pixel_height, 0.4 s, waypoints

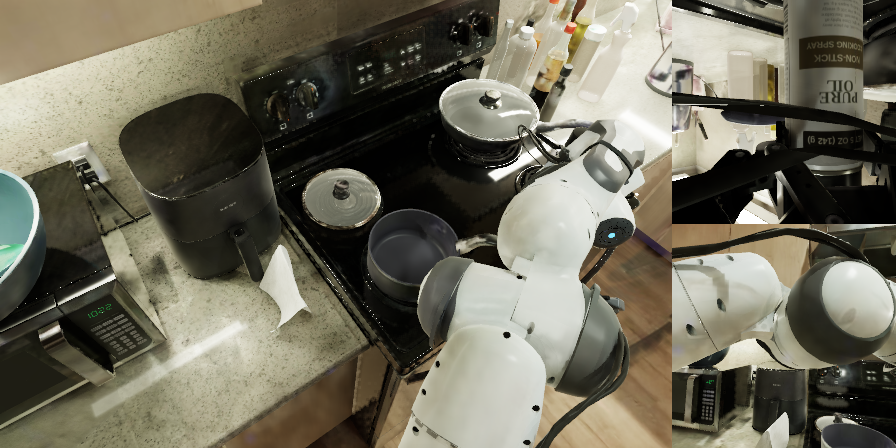R 549 707 730, 25 33 91, -96 0 27, 52. Camera 883, 0 80 60, 100 0 0

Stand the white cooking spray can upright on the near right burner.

R571154172500499500536
